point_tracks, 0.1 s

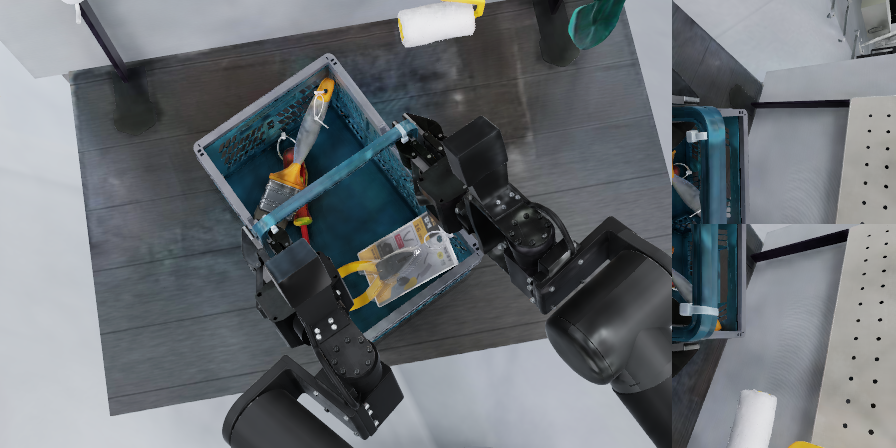R 78 -97 955, -51 -61 61, 81 -57 12, 8. L -79 16 937, -51 -61 61, 82 -56 12, 8. Camera 1133, 0 -21 -98
0: (477.6, 199.6, 0.883)
1: (398.7, 140.6, 0.954)
2: (419.5, 126.3, 0.957)
10: (316.8, 315.3, 0.864)
11: (271.1, 231.4, 0.939)
12: (249.3, 246.3, 0.936)

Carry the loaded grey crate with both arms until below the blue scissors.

0: (482.0, 194.3, 0.860)
1: (404.1, 132.3, 0.932)
2: (419.5, 121.7, 0.934)
10: (316.4, 312.5, 0.841)
11: (266.6, 228.5, 0.916)
12: (250.4, 239.5, 0.913)
